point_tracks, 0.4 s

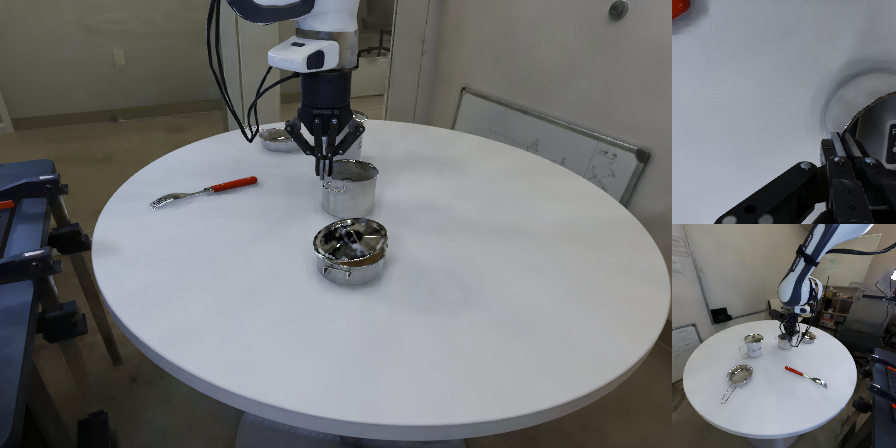R -20 -85 716, -4 87 50, 99 -1 10, 3. Camera 361, 3 -86 -51
0: (325.7, 97.8, 0.657)
1: (316.5, 171.9, 0.715)
2: (330.5, 171.9, 0.718)

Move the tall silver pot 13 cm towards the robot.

0: (323.4, 96.9, 0.658)
1: (315.9, 170.4, 0.719)
2: (328.0, 170.3, 0.721)
